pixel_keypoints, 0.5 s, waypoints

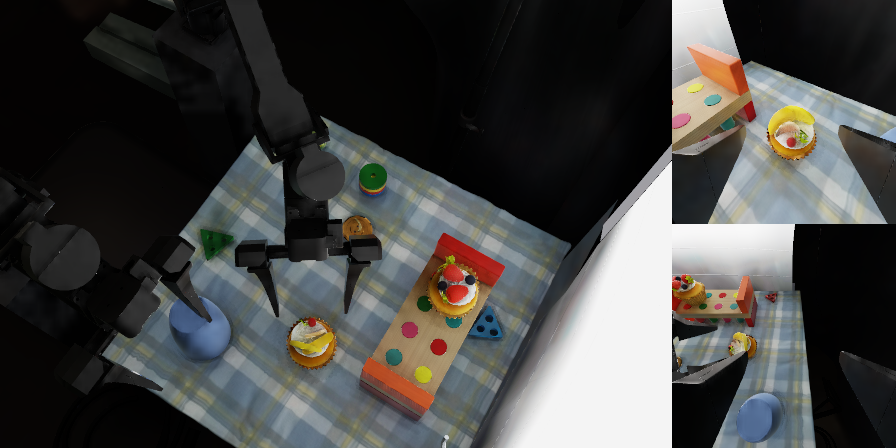R -174 137 728, 65 63 42, -53 78 -34, 85. L -32 108 872, 4 99 10, -100 5 -3, 86. Camera 932, 0 -40 -92

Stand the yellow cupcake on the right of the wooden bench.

R255590500372625501313750499 L472546542439678541514672541
